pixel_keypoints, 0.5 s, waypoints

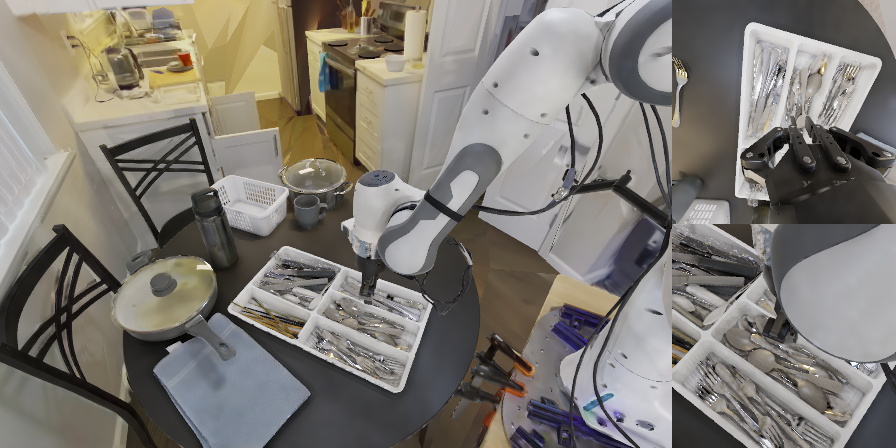R 84 182 832, 2 78 62, -26 60 -75, 22. Camera 793, -2 -77 -64

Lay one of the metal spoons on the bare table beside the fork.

R534566466533608468530625474
